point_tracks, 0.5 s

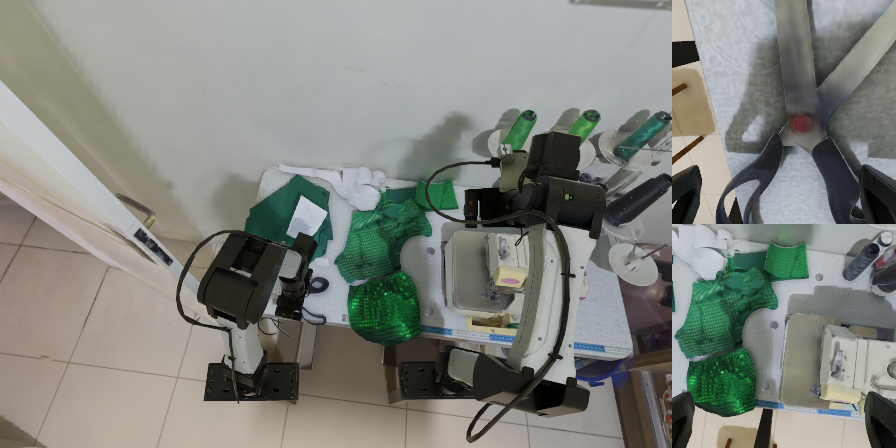R 298 -28 721, 1 -1 100, 100 -1 -1, 98. L -108 207 1037, -1 51 86, 20 -84 50, 94. Camera 1048, 0 -46 -89
0: (523.6, 207.0, 0.601)
1: (461.9, 209.8, 0.722)
2: (524.6, 209.0, 0.721)
10: (292.8, 283.6, 0.933)
11: (301.5, 280.7, 1.065)
12: (291.2, 320.2, 1.008)

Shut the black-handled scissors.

10: (294.7, 283.8, 0.952)
11: (303.4, 278.7, 1.084)
12: (294.0, 317.8, 1.032)
